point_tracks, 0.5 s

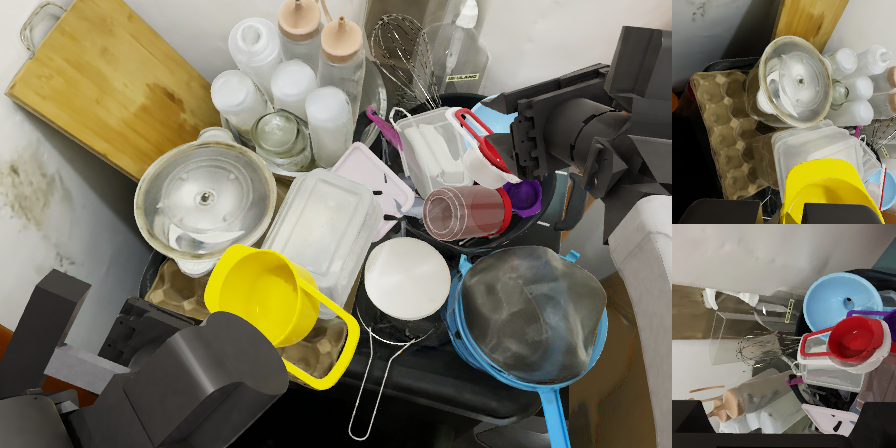R 172 -114 559, -9 -41 91, 27 86 42, 38. L -89 99 456, -10 -32 94, 50 -83 -22, 3. Camera 729, -1 -51 -86
0: (542.2, 152.0, 0.451)
1: (488.4, 95.3, 0.547)
2: (495.9, 145.1, 0.572)
10: (221.8, 427.2, 0.343)
11: (242.2, 324.4, 0.454)
12: (230.4, 344.6, 0.459)

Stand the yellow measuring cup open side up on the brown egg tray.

0: (544.2, 177.3, 0.520)
1: (518.2, 150.0, 0.634)
2: (533.0, 193.8, 0.638)
10: (221.5, 423.5, 0.437)
11: (203.7, 367.8, 0.548)
12: (190.2, 382.5, 0.543)
